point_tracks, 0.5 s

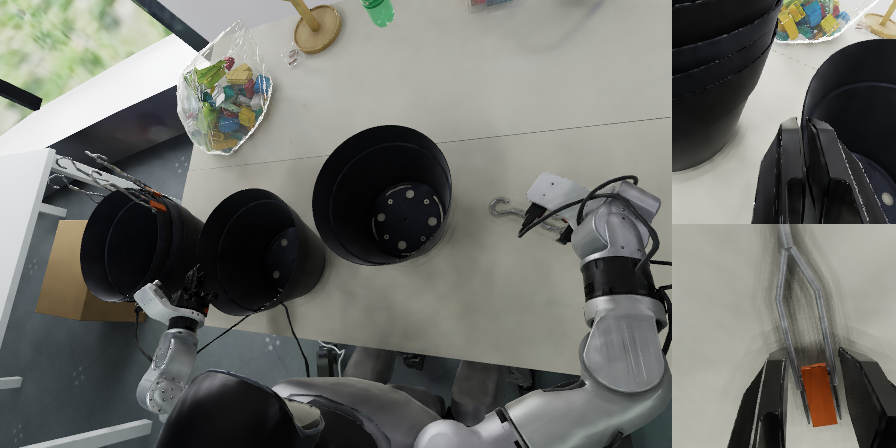R 377 4 620, 25 12 96, 57 -82 -5, 26. L -267 87 739, -2 -76 65, 76 -44 -49, 3. Camera 718, -44 -24 -87
0: (603.0, 216.5, 0.504)
1: (563.2, 238.4, 0.621)
2: (580.6, 214.8, 0.619)
10: (180.8, 328.5, 0.661)
11: (199.5, 267.3, 0.734)
12: (192.4, 271.9, 0.745)

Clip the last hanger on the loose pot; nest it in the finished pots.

0: (617.0, 242.1, 0.469)
1: (554.2, 251.0, 0.588)
2: (559.5, 239.3, 0.590)
10: (180.7, 328.4, 0.661)
11: (198.9, 267.5, 0.734)
12: (192.8, 271.5, 0.744)
